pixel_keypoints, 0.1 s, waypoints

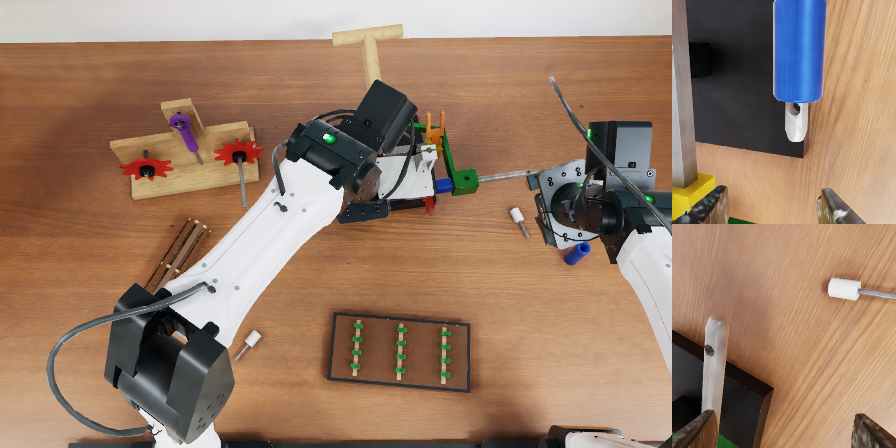R 289 -35 794, -10 -12 99, 32 94 15, 50. L 42 -51 790, 16 3 99, 13 99 -5, 33. Camera 881, -2 -37 -93

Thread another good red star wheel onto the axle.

R765467489715421493733489490 L490398448512431456508386452
